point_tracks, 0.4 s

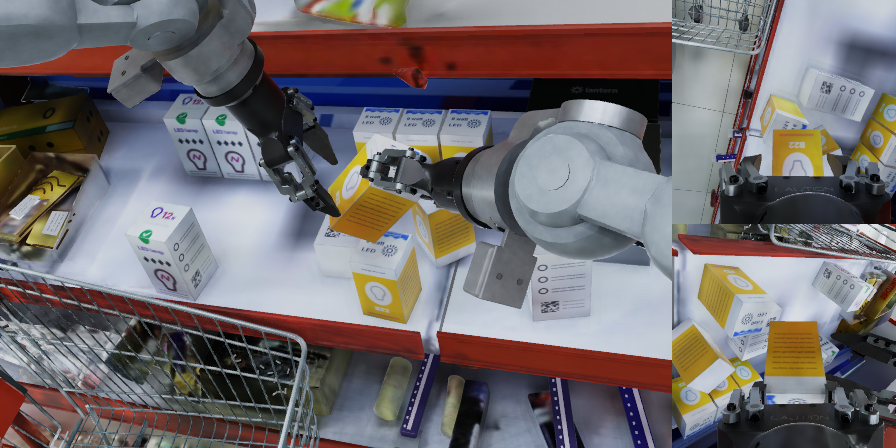R 53 -48 764, -41 -9 91, -87 -27 -42, 54. L -3 -41 766, 50 51 70, -4 -80 60, 72. Camera 705, -20 -71 -68
0: (449.1, 183.8, 0.655)
1: (415.1, 189.0, 0.780)
2: (356.4, 168.4, 0.749)
10: (269.4, 116.0, 0.682)
11: (331.7, 153.2, 0.794)
12: (335.1, 220.0, 0.738)

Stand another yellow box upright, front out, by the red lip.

0: (442.9, 175.0, 0.646)
1: (407.7, 180.7, 0.770)
2: (351.0, 160.7, 0.740)
10: (278.7, 124.3, 0.692)
11: (339.0, 159.8, 0.804)
12: (342.8, 226.7, 0.748)
